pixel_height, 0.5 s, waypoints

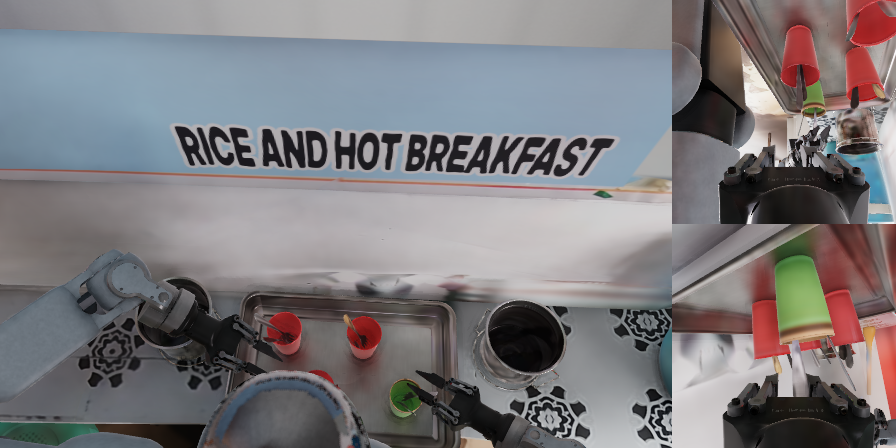R 142 1092 269, -80 21 56, -59 -17 -79, 30. L -125 967 262, 78 54 -31, 36 1 93, 30. Camera 1232, -1 87 50, 100 1 0

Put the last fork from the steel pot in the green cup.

R449391204500499499501 L273367264501500500501
